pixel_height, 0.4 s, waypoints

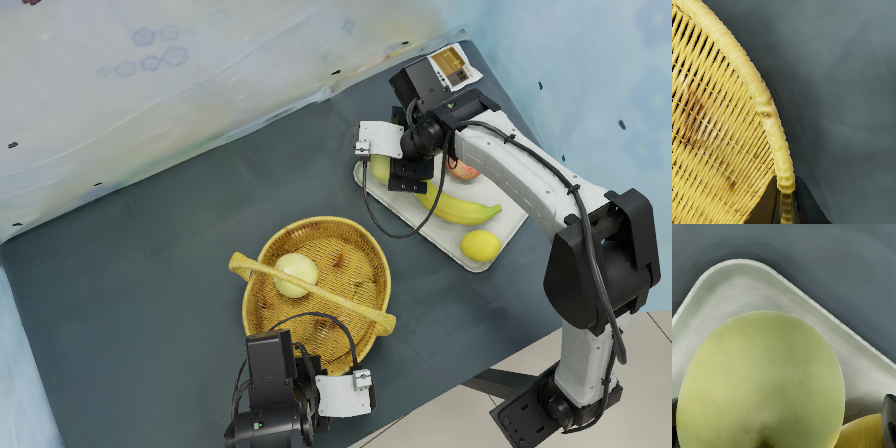R 108 782 317, -23 96 15, 6 -14 99, 96. L -27 764 -57, 24 96 17, 14 14 -98, 7. Camera 841, 0 97 24, 100 0 0

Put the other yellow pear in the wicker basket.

R395163043496500499501 L318379077500500500495
